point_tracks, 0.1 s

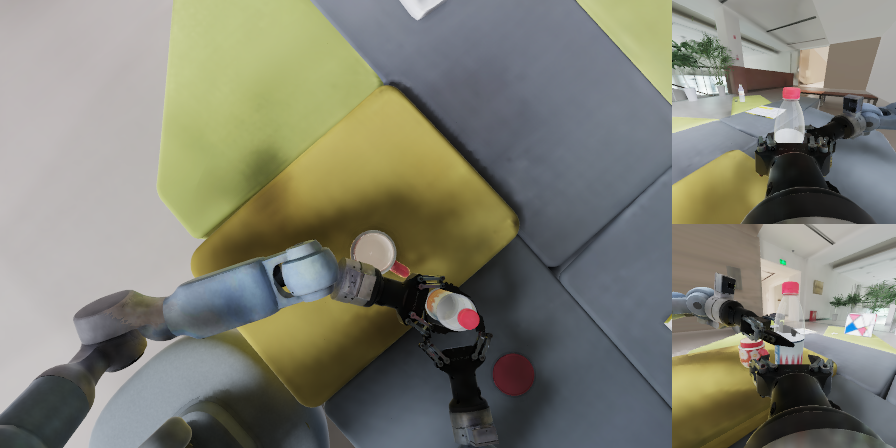R 216 157 920, -14 -96 24, 99 -15 0, 91. L 229 163 874, 93 29 23, -28 96 -7, 64. Camera 1059, 0 -7 -100
0: (461.1, 369.8, 0.891)
1: (419.8, 309.7, 0.919)
2: (476.8, 301.2, 0.920)
10: (402.5, 296.4, 0.846)
11: (455.2, 335.4, 0.871)
12: (467.3, 290.9, 0.877)

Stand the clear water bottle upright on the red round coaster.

0: (460.4, 365.5, 0.893)
1: (420.6, 305.4, 0.921)
2: (474.8, 297.3, 0.921)
10: (402.6, 296.2, 0.846)
11: (458.1, 324.5, 0.873)
12: (464.4, 301.4, 0.876)
